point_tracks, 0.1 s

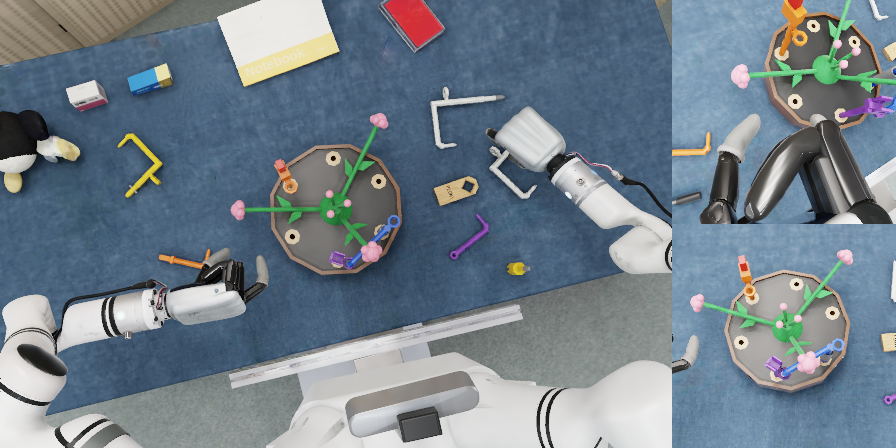R 334 -146 977, -17 17 97, -72 -70 0, 23, tips -20 102 114, -37 123 138, -30 83 79, -44 83 63, -60 81 54. L -152 54 803, 29 -41 86, 95 20 -23, 48, tips 21 91 128, 41 133 142, 32 81 77, 43 81 61, 56 86 48. Camera 1008, 0 -10 -99
0: (541.1, 127.7, 0.860)
1: (514.2, 157.0, 0.977)
2: (498.6, 141.7, 0.977)
3: (-0.020, 0.102, 0.114)
4: (-0.037, 0.123, 0.138)
5: (-0.030, 0.083, 0.079)
6: (-0.044, 0.083, 0.063)
7: (-0.060, 0.081, 0.054)
10: (202.2, 298.3, 0.699)
11: (260.7, 262.3, 0.795)
12: (222.3, 253.4, 0.811)
13: (0.021, 0.091, 0.128)
14: (0.041, 0.133, 0.142)
15: (0.032, 0.081, 0.077)
16: (0.043, 0.081, 0.061)
17: (0.056, 0.086, 0.048)

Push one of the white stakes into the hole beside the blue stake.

0: (543.2, 128.5, 0.868)
1: (519.3, 157.2, 0.985)
2: (501.2, 139.7, 0.986)
4: (-0.037, 0.122, 0.138)
10: (202.2, 298.3, 0.699)
11: (261.9, 262.7, 0.794)
12: (221.0, 253.2, 0.811)
13: (0.020, 0.091, 0.128)
